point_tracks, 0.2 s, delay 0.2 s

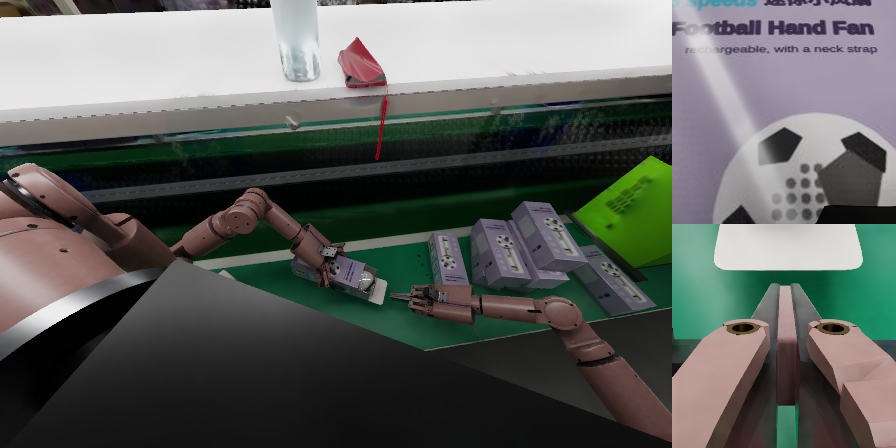R 170 207 618, -76 12 64, 36 -74 57, 0. L 33 151 633, 66 63 42, -35 74 -57, 78. Base. Head 20 53. Camera 681, -1 -61 -79
0: (441.3, 301.6, 0.542)
1: (395.3, 300.4, 0.613)
2: (396.8, 293.8, 0.624)
10: (318.9, 252.5, 0.583)
11: (342.0, 291.7, 0.605)
12: (352.6, 261.9, 0.661)
base: (0.000, 0.000, 0.000)
head: (0.341, 0.918)

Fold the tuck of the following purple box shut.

0: (436.3, 302.0, 0.555)
1: (391.9, 300.8, 0.626)
2: (393.3, 294.4, 0.637)
10: (318.9, 252.6, 0.583)
11: (342.2, 291.2, 0.606)
12: (352.5, 262.4, 0.660)
head: (0.339, 0.918)
